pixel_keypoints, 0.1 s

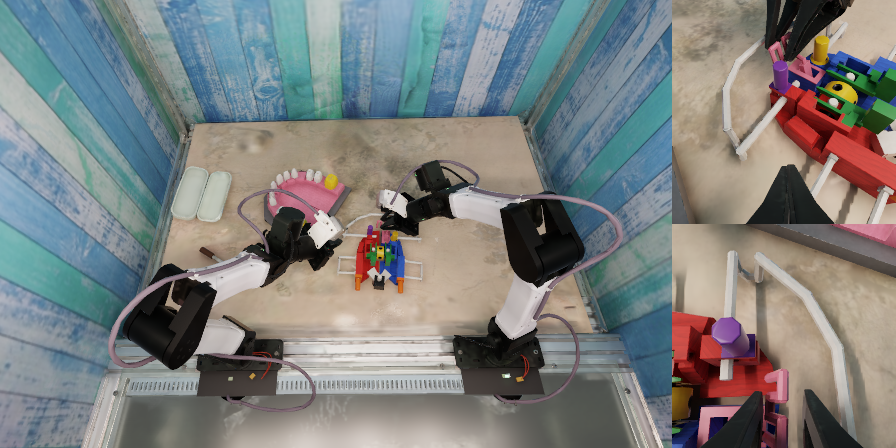R 133 -3 1009, -66 27 70, 13 -88 46, 21. L 4 47 942, 74 -8 67, 49 74 -45, 0. Camera 924, -2 -50 -86

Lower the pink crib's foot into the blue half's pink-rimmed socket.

R589480484551514478551490484 L464536500504532500500523500
